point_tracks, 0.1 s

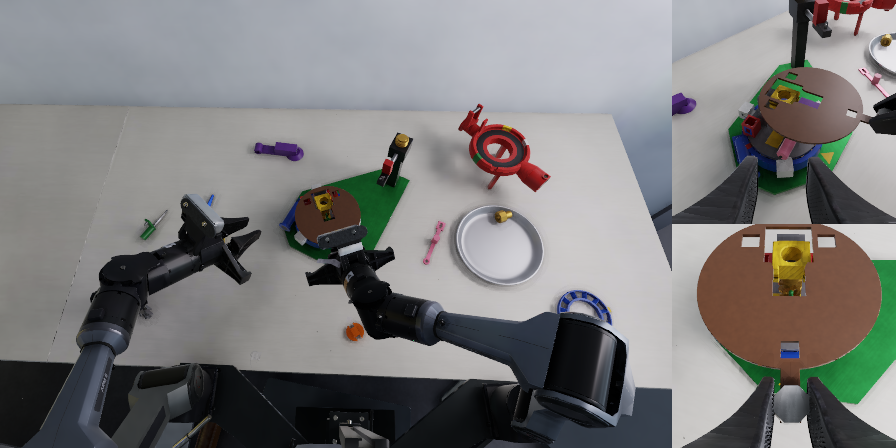R 11 53 777, -22 -32 92, 95 -28 13, 18. L -157 10 701, 62 -33 71, 69 66 -29, 27. Camera 871, 0 -42 -91
0: (358.0, 277.7, 0.666)
1: (332.2, 253.5, 0.774)
2: (350.5, 247.9, 0.779)
10: (188.3, 255.9, 0.616)
11: (256.3, 238.6, 0.695)
12: (239.9, 221.0, 0.708)

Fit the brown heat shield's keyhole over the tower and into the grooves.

0: (358.2, 277.6, 0.667)
1: (335.9, 252.3, 0.776)
2: (347.8, 248.7, 0.779)
10: (188.3, 255.9, 0.616)
11: (256.3, 238.6, 0.695)
12: (239.8, 221.0, 0.708)
